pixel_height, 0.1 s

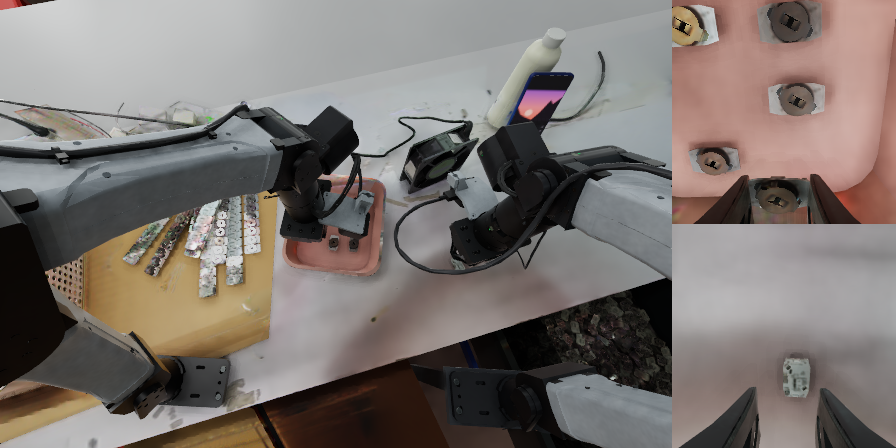R 211 497 160, -10 99 3, 94 8 32, 30. L -47 505 207, 9 100 1, -16 2 -99, 29. Camera 554, -2 92 39, 100 2 0

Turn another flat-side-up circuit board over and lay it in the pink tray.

R466259042496502489501 L313232043498499510496
